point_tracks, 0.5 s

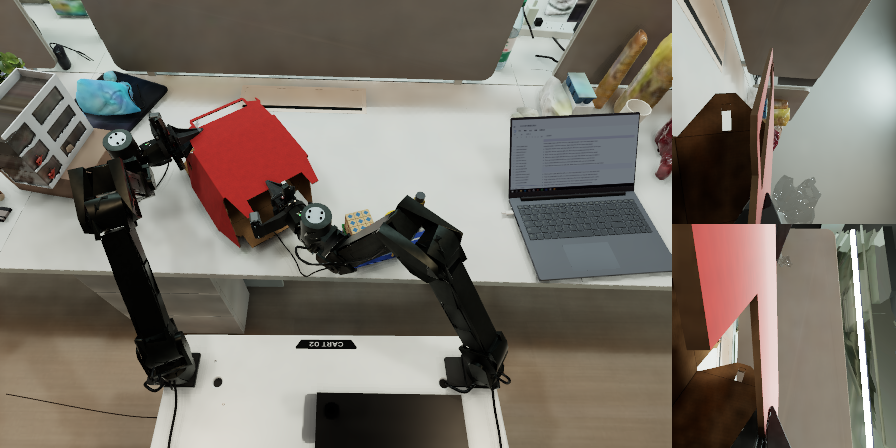R -152 -90 917, -62 -68 38, 2 -50 -86, 3. L -344 -231 1000, 83 -48 30, -3 -56 -83, 3. Camera 869, 2 -53 -85
0: (301.0, 220.2, 0.872)
1: (270.8, 187.7, 0.927)
2: (269.6, 181.9, 0.908)
10: (153.0, 152.5, 0.965)
11: (197.6, 128.7, 0.991)
12: (200.4, 135.4, 1.010)

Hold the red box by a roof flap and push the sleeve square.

0: (307.0, 222.1, 0.894)
1: (276.9, 189.8, 0.947)
2: (276.1, 184.8, 0.930)
10: (162.5, 155.9, 0.987)
11: (205.9, 132.8, 1.015)
12: (208.2, 138.7, 1.031)
